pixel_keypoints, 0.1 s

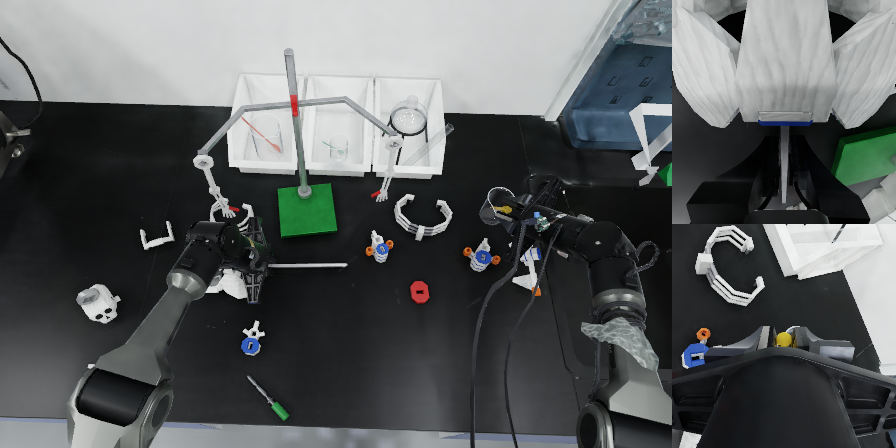R 316 -26 809, -31 -28 91, 43 -89 -13, 12. L -134 85 879, 25 27 93, -3 -96 29, 5. Camera 839, 0 -47 -88

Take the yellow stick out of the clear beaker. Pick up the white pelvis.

R721506488667486489673471491 L409544491435556491435570493
